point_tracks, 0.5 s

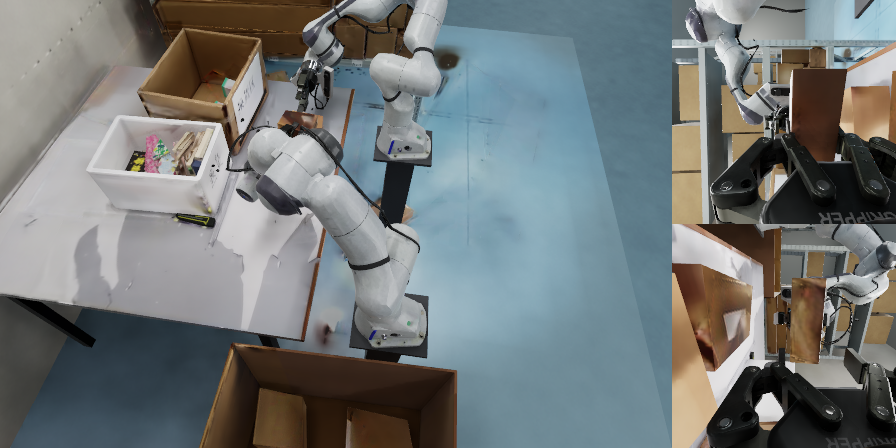R -140 -447 1570, -19 84 -51, 2 -52 -85, 69. L -145 -340 1502, 43 -74 52, -2 57 82, 43. Camera 1256, 0 -56 -83
0: (306.2, 84.7, 1.632)
1: (299.6, 114.5, 1.608)
2: (298.4, 96.5, 1.532)
10: (279.4, 151.6, 1.439)
11: (296.5, 136.6, 1.527)
12: (295.4, 123.5, 1.476)

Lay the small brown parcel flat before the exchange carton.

0: (305.5, 85.8, 1.627)
1: (298.5, 115.4, 1.601)
2: (296.8, 96.9, 1.526)
10: (275.4, 148.3, 1.442)
11: (291.5, 128.6, 1.513)
12: (290.8, 123.6, 1.493)
